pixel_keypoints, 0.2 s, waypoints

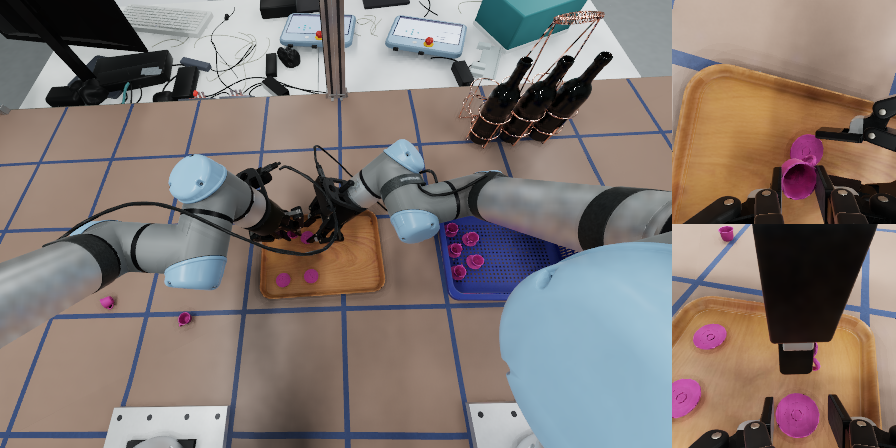R -69 21 719, -67 49 56, -29 -86 41, 43. L -107 24 687, 32 30 90, 90 -40 -19, 28. Camera 697, -5 -41 -91

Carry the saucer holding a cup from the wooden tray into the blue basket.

R503481515475534512468499516 L435492513467511512453519510
